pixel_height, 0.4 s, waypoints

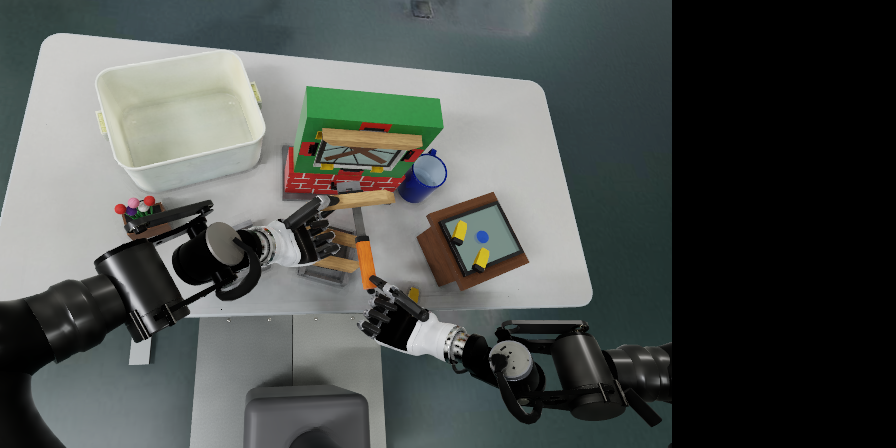R 186 636 121, -46 -3 89, -4 100 1, 17, tips -63 125 174, -72 166 192, -67 123 143, -86 121 132, -107 126 124. L 124 610 242, 67 -9 74, 14 99 0, 18, tips 31 116 190, 33 172 200, 40 128 150, 61 130 141, 82 136 135. Camera 748, 19 93 31, 98 -20 0

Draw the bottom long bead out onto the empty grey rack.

R369280111500500500483t500499500i500499500 L320212132486479476482t500500500i500500500
